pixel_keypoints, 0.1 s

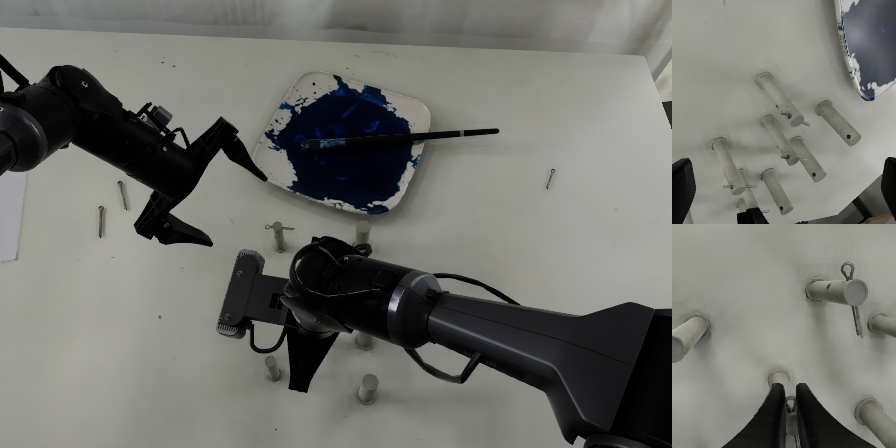R -31 119 671, -10 31 95, 22 -92 33, 5. L -132 -24 689, 60 41 69, 65 -75 -11, 100. Camera 716, 2 -49 -87

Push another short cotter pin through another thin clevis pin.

R480622500471670497478625503 L314400500425414500363527501
